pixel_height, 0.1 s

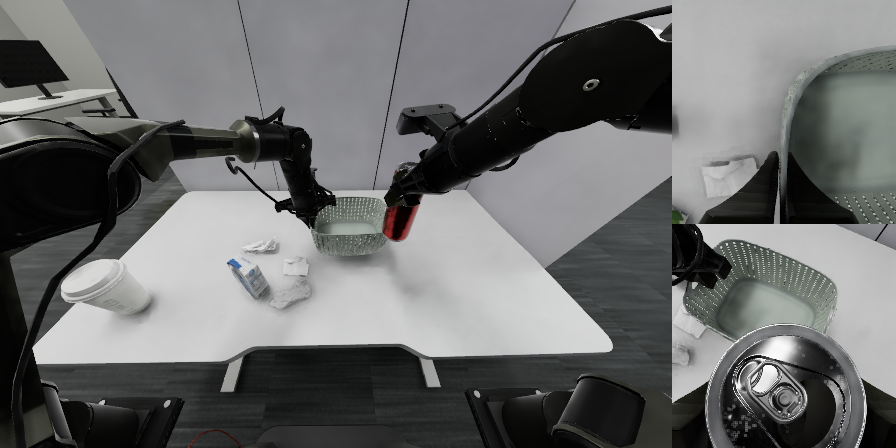R 124 196 287, -29 81 51, 87 -1 50, 55. L -64 346 368, 10 99 8, 99 -10 6, 2. Camera 453, 0 69 73, 100 0 0

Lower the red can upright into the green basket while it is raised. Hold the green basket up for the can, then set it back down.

R405189269501498501493 L311218123503500499498
